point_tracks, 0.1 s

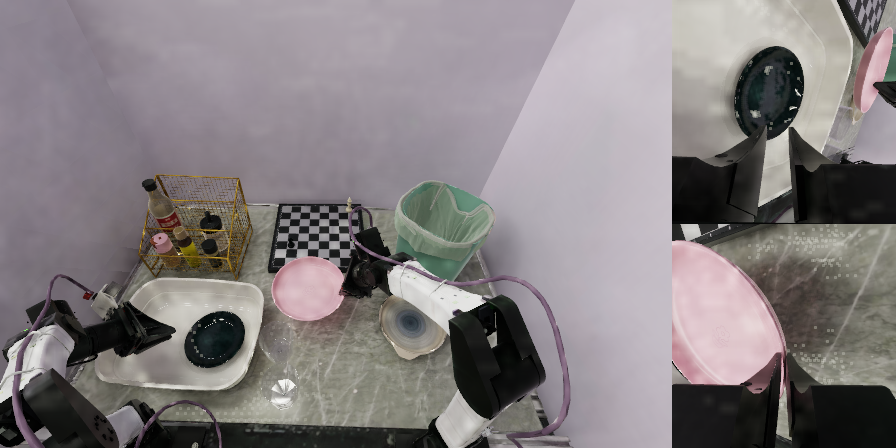R 22 178 811, -35 23 91, 88 41 23, 3. L -405 253 707, 45 -4 89, 64 -69 -35, 19. Camera 803, 2 -70 -71
0: (363.3, 288.1, 0.702)
1: (340.5, 288.2, 0.809)
2: (348.0, 291.3, 0.814)
10: (107.0, 352.6, 0.600)
11: (168.2, 326.6, 0.700)
12: (160.9, 335.9, 0.714)

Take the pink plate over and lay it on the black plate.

0: (357.4, 273.9, 0.644)
1: (332.8, 274.9, 0.750)
2: (339.7, 278.0, 0.755)
10: (113.1, 334.9, 0.566)
11: (178.1, 311.0, 0.664)
12: (168.6, 324.1, 0.679)
